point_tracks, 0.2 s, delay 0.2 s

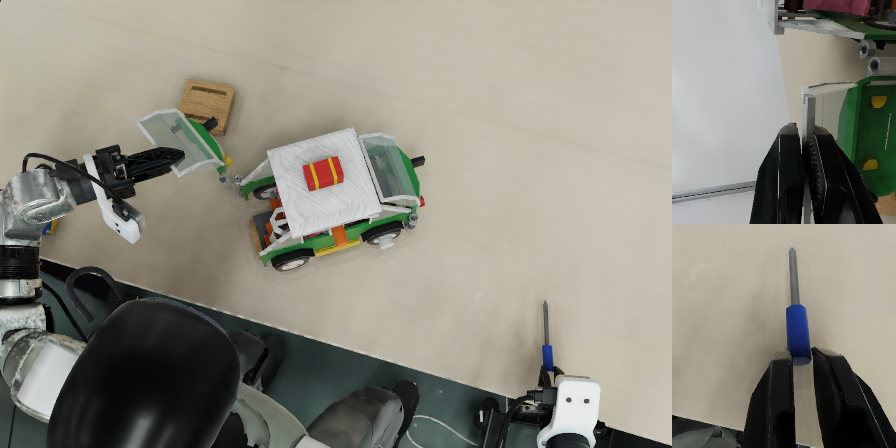R 284 200 870, 7 -62 78, 100 5 -5, 12. L -206 -83 843, 90 -29 31, -18 40 90, 5. Camera 928, 0 -30 -95
0: (567.7, 455.4, 0.777)
1: (537.0, 373.7, 0.871)
2: (561.4, 375.3, 0.870)
10: (80.8, 185.0, 0.806)
11: (176.7, 164.2, 0.854)
12: (175.9, 154.7, 0.832)

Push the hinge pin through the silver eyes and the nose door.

0: (567.7, 455.4, 0.777)
1: (541.6, 374.1, 0.871)
2: (556.8, 375.0, 0.870)
10: (91.4, 178.0, 0.813)
11: (185.0, 156.4, 0.863)
12: (184.8, 148.2, 0.845)
